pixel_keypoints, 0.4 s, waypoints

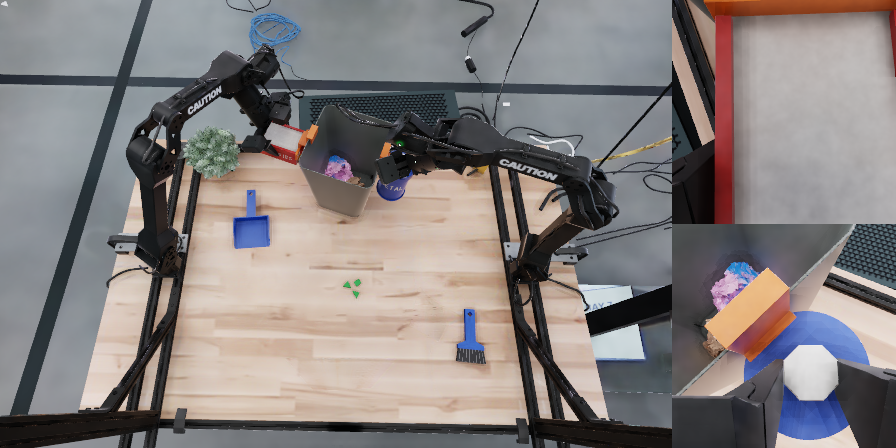R 153 -144 927, -26 -9 96, 91 -37 21, 26. L -142 -213 1046, 39 51 76, -35 85 -39, 72. Camera 1031, 0 -40 -92

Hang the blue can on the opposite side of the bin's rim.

R590404508561412510570407504 L420327500441389508449366493
